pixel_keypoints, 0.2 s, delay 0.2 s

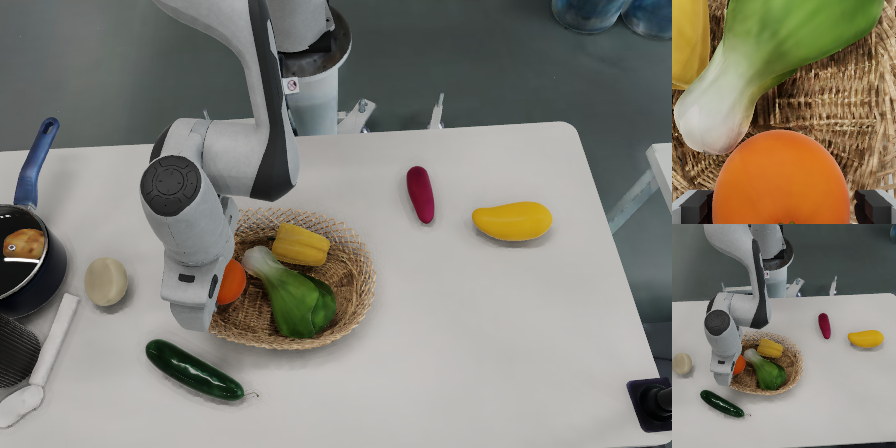R -186 85 871, 0 46 89, -16 88 -45, 78. Camera 874, 0 -46 -89

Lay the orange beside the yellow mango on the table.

R367531500390542497376619503
